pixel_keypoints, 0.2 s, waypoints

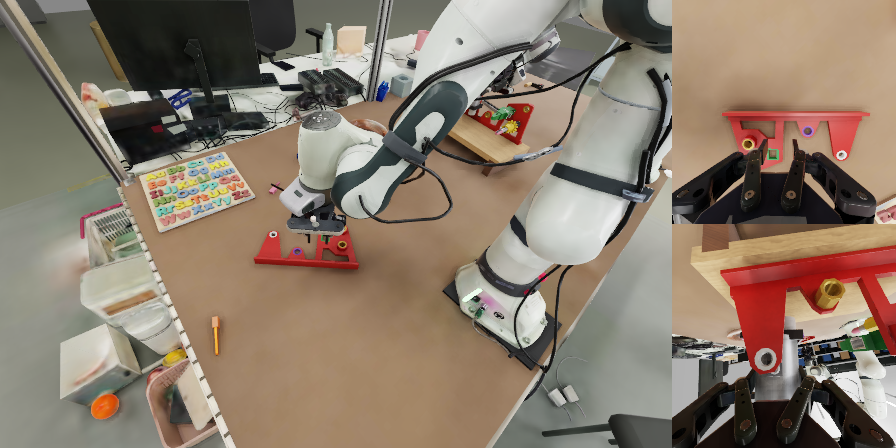R 563 -541 1125, -78 62 -11, 54 57 -62, 65. L -49 41 754, -8 64 77, -100 -6 -5, 43. Camera 669, 7 -65 -76

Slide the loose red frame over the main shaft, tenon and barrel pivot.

R656280508630303498640307521 L483478500471521500494523500
